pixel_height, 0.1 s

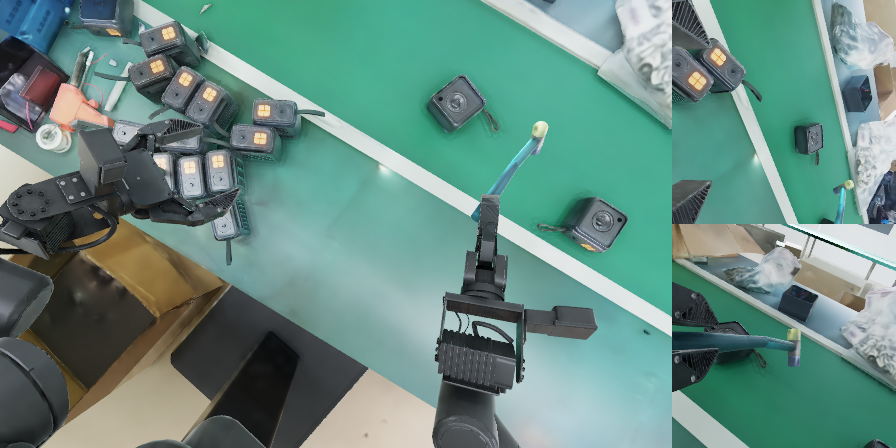R 244 563 39, 28 50 82, 23 79 -56, 21. L -170 527 115, 70 59 41, 52 -2 -85, 108. Camera 749, -1 100 2, 100 1 0

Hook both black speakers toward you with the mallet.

R492227177495497489479
